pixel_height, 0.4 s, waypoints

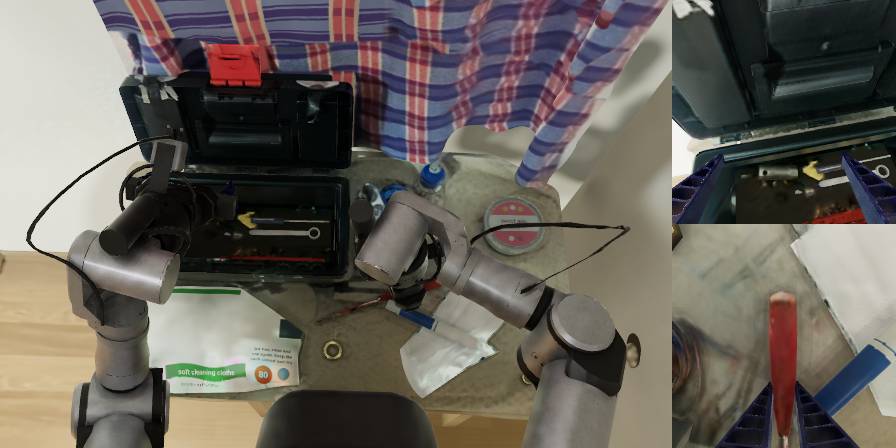R 123 1071 341, 20 98 6, 32 0 -95, 20. L -222 886 473, 15 59 80, 98 2 -20, 103. Camera 1090, 0 91 40, 100 0 0

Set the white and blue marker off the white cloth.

R403291019500500500515
